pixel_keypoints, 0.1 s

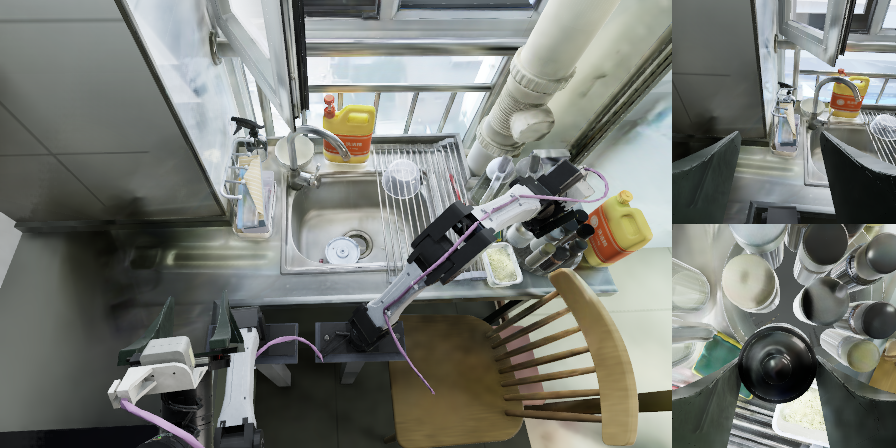R 514 -7 964, 60 15 78, 38 81 -44, 62. L -192 108 510, -12 -94 31, 99 -10 8, 70. Camera 962, 2 -48 -88

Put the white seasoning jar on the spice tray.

R687486501692486490702505510 L362757500397610501326622500
